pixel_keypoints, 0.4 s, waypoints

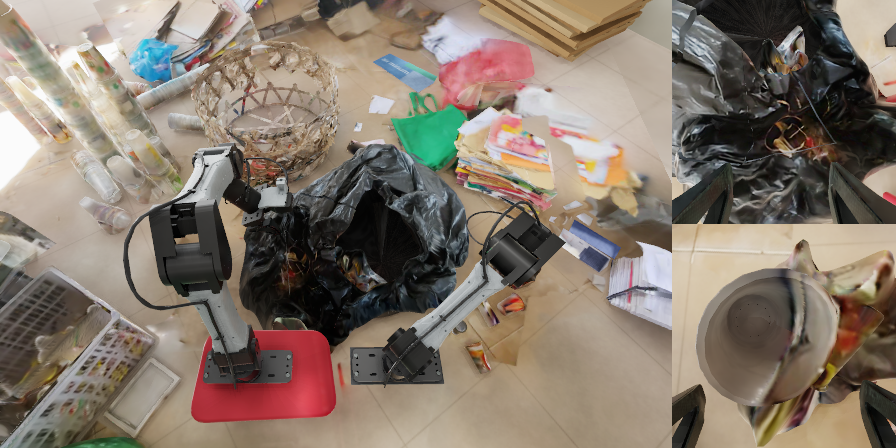R 550 93 1072, 37 7 93, 60 74 -30, 97. L -147 -9 864, 54 45 71, -3 86 -51, 60. Camera 1089, 0 -51 -86

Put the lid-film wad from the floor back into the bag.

R676539540657518536687560535 L409460500441513502445477498
